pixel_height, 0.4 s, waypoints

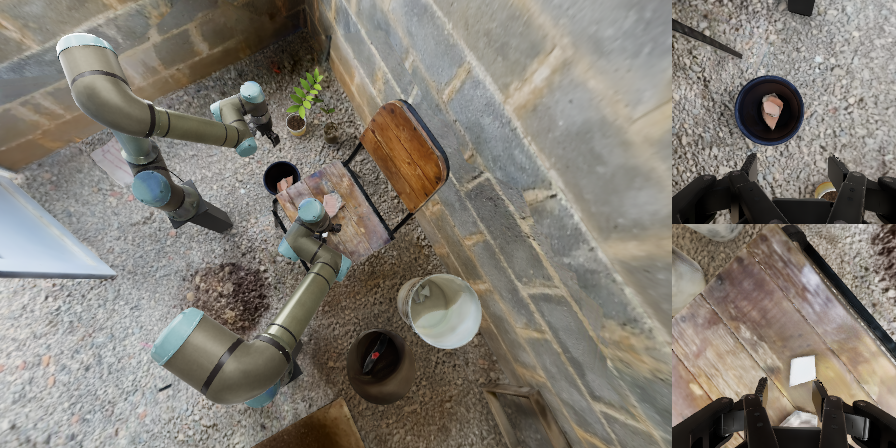R -46 1127 195, 11 99 -1, -98 11 17, 48. L -312 1201 625, -3 100 -7, -73 3 68, 73. Camera 1620, -1 98 19, 100 1 0

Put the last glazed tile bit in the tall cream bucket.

R323230492499501496501 L270140419500500500501
